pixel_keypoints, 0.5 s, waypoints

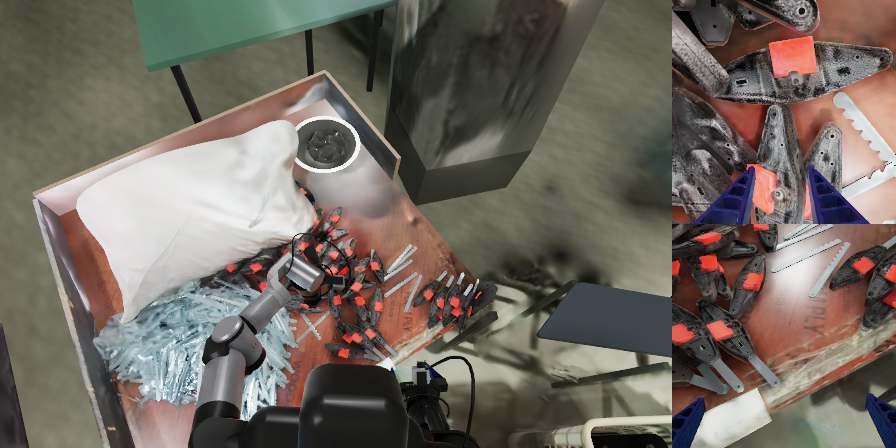R 219 425 1181, -9 -43 90, 100 -7 6, 103. L -66 245 1364, 16 41 90, 6 90 -43, 36. Camera 1377, 1 -47 -88

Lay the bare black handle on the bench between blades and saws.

L477597530484625526483597529
